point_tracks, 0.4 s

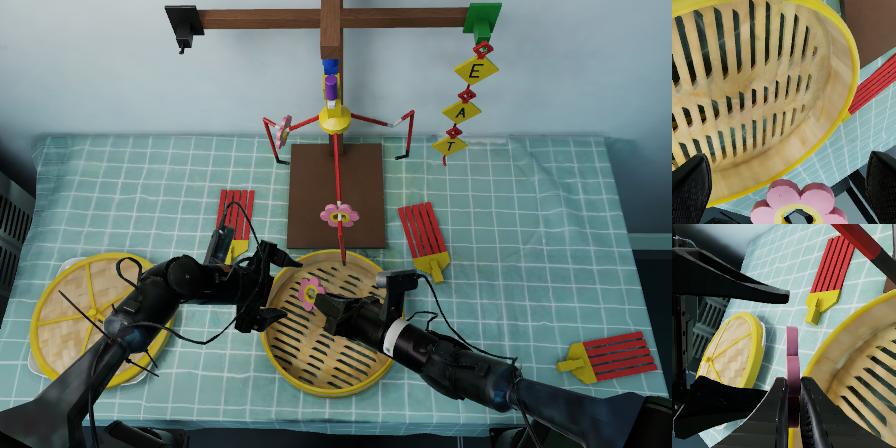R -17 122 793, -75 -31 58, 61 2 80, 6. L -83 105 820, 59 15 80, 31 -95 -6, 78. Camera 949, -1 -41 -91
0: (386.7, 333.9, 0.724)
1: (319.9, 301.8, 0.783)
2: (329.9, 300.1, 0.803)
10: (229.9, 284.5, 0.724)
11: (294.7, 259.9, 0.817)
12: (276.3, 316.3, 0.822)

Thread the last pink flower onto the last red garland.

0: (443.2, 321.1, 0.736)
1: (380.9, 273.3, 0.789)
2: (389.6, 267.7, 0.800)
10: (214.9, 284.9, 0.701)
11: (282.9, 258.4, 0.794)
12: (264.6, 316.6, 0.800)
